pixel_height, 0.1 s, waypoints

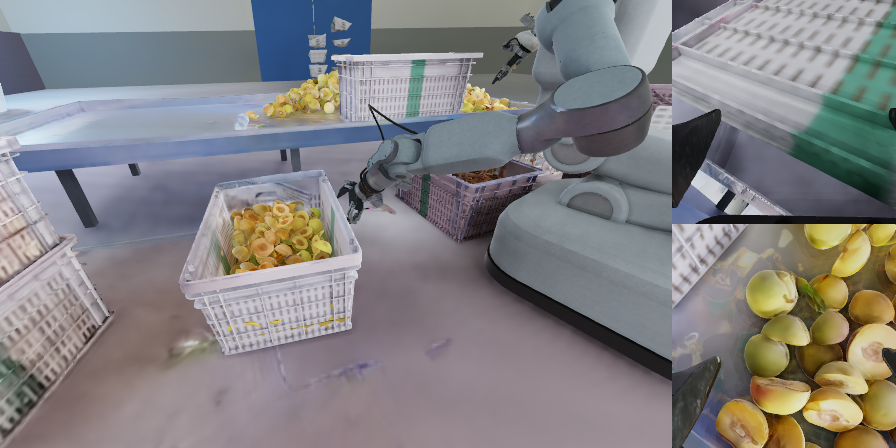R 704 130 1429, -40 84 38, 62 -5 78, 101. L -2 434 809, -54 72 43, 4 54 -84, 101. Camera 662, -1 51 86, 100 2 0

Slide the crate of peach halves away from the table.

L329212242499496504501
